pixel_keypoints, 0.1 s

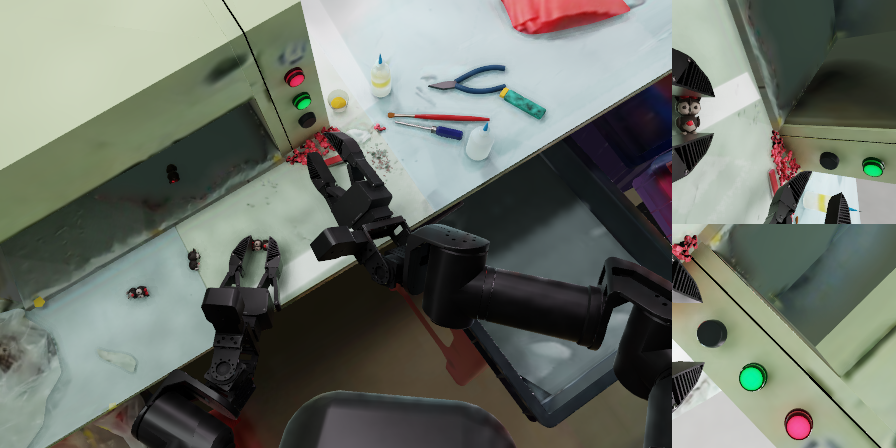R -21 -126 877, -51 -81 30, 53 -56 -63, 48. L -127 36 904, 10 -80 59, 99 4 -11, 31. Camera 878, -10 -29 -95

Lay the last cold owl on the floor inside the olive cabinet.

R525472500476405502499363498 L409623494430528496419527492
